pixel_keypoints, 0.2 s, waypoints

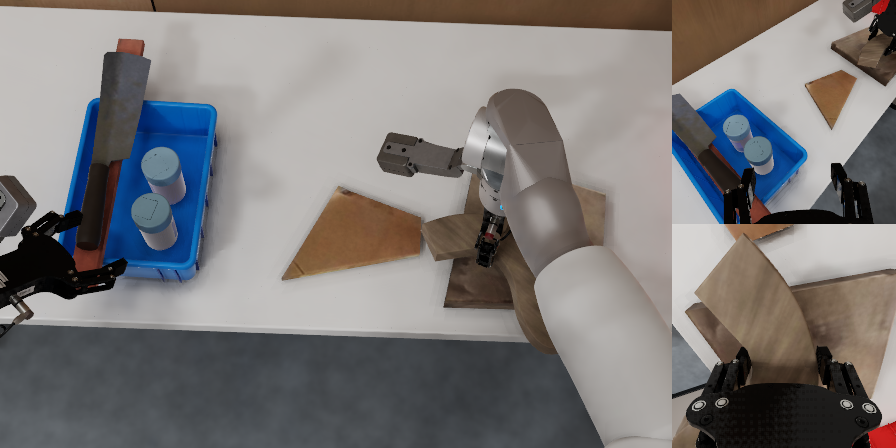R 200 14 1153, 11 35 93, 38 -88 29, 57. L -262 21 994, 61 -31 73, 69 65 -31, 72. Camera 1123, 0 -42 -91

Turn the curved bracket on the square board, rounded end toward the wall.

R665462499651544502667487496 L164588500288573499234486501
